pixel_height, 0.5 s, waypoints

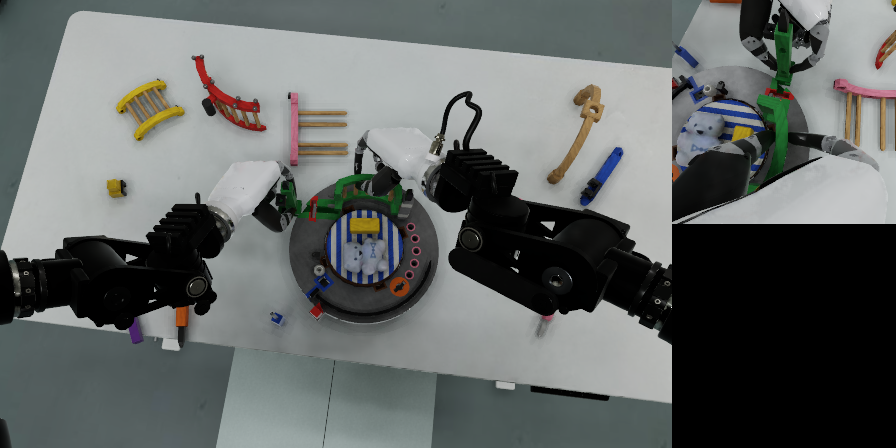R 21 685 278, -63 77 -11, -15 2 99, 8, tips -25 139 199, -32 167 213, -39 127 163, -60 130 156, -82 134 150. L -76 747 262, 66 75 -4, 5 1 100, 15, tips 28 118 189, 30 170 199, 37 127 148, 58 132 142, 80 136 135. Camera 773, -1 96 29, 100 1 0

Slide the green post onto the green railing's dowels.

R357179088500500500492i500500500m500500500 L301204026500501500485t500500500i500500500m500500500
